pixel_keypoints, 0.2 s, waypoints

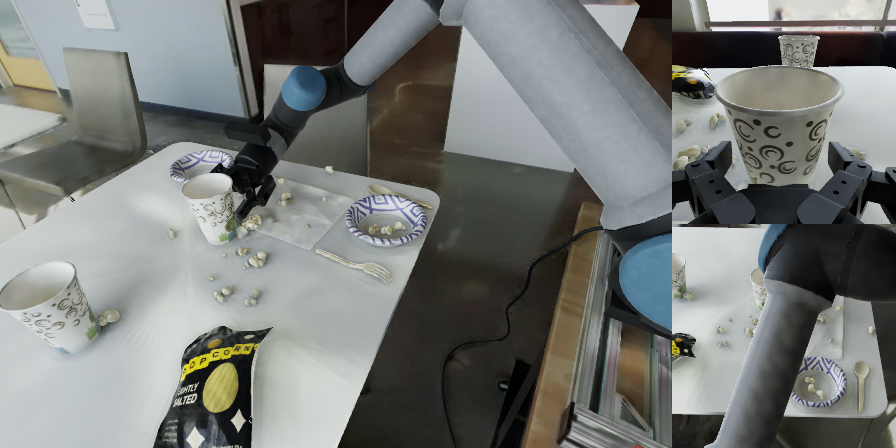R -219 -26 705, -42 78 -46, -88 -24 40, 85. Camera 457, -4 -79 -62

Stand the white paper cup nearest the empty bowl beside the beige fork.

R414413486403491485358471488
